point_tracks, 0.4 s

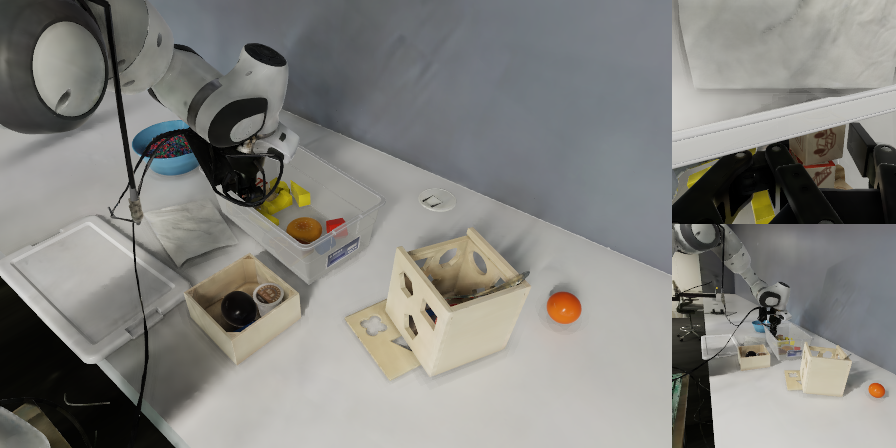R -203 -47 1026, -27 63 73, -51 -74 44, 47. Camera 661, -1 -76 -64
0: (244.7, 158.7, 0.939)
1: (243.5, 213.0, 1.011)
2: (229.7, 189.5, 1.041)

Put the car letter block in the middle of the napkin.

0: (245.0, 158.7, 0.937)
1: (243.4, 212.4, 1.011)
2: (230.3, 190.1, 1.039)
